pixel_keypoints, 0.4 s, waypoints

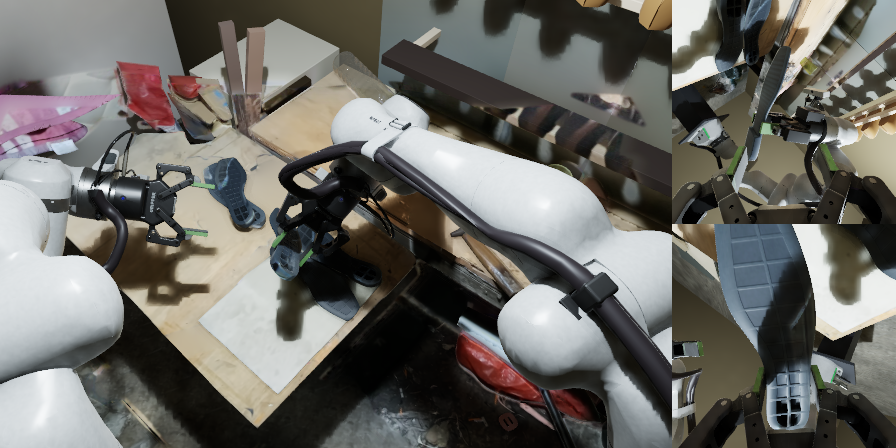R -86 49 1010, -64 72 27, 77 58 26, 49. L -232 -25 999, 95 14 28, 16 -99 -5, 76. Camera 1087, 0 -55 -83

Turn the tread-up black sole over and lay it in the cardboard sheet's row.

R471505511448578544462579538 L303412565370429594340489593
